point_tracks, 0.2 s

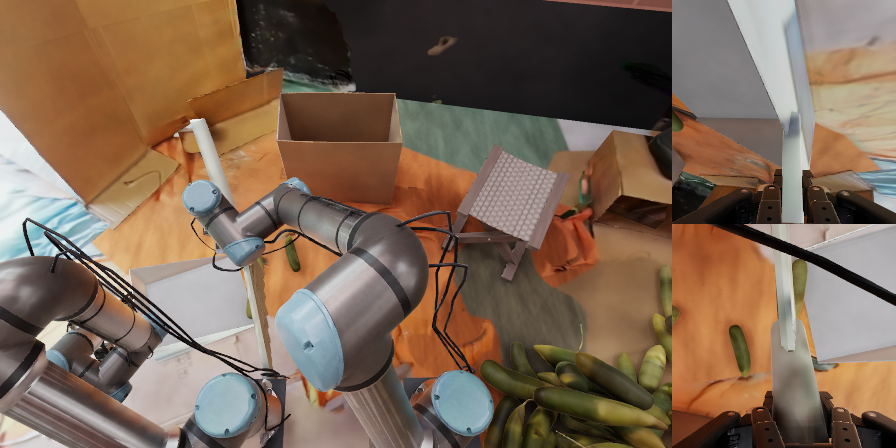R -269 28 1116, 1 27 96, -99 13 -3, 43. L -589 206 1135, 3 -35 94, -97 20 10, 19. Camera 1239, -2 -51 -86
0: (226.6, 222.6, 1.001)
1: (249.7, 232.8, 1.117)
2: (226.9, 235.8, 1.116)
10: (101.2, 322.3, 1.023)
11: (119.1, 298.9, 1.137)
12: (132.0, 296.4, 1.133)

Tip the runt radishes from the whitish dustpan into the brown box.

0: (219.0, 218.7, 1.006)
1: (235.1, 230.4, 1.122)
2: (227.9, 231.2, 1.121)
10: (101.2, 322.3, 1.023)
11: (122.3, 298.3, 1.136)
12: (128.9, 297.0, 1.134)
